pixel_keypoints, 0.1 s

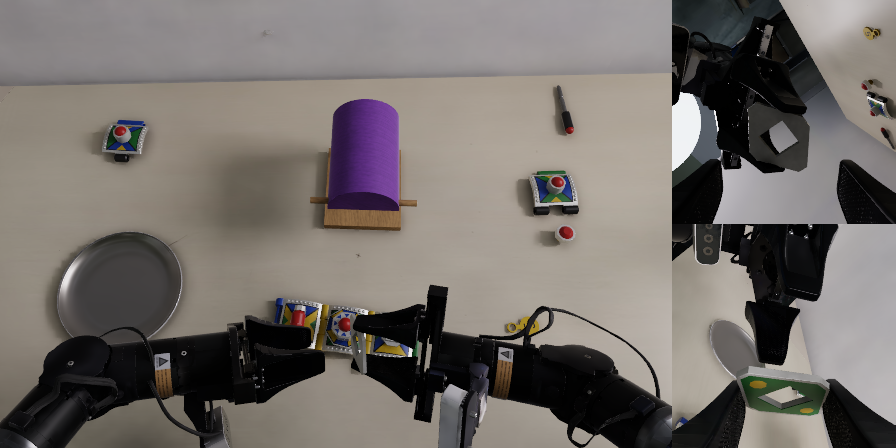R 32 131 611, -96 -13 23, 2 -90 -43, 45. L -33 136 600, 97 -7 22, -23 -16 96, 65. Camera 872, -3 -43 -90

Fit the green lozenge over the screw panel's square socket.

R641711500529690485530669516 L354710500463667503477715496
